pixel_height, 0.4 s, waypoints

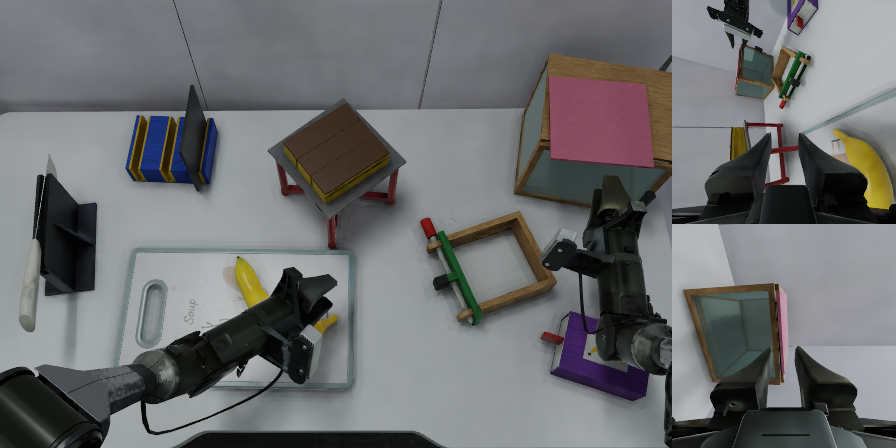R 368 815 418, 10 9 99, 5 -100 8, 27. L -29 872 285, 71 44 56, -16 87 -47, 33. Camera 999, -1 91 41, 100 2 0

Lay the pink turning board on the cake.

R606191185501500495501 L325294128500499500501
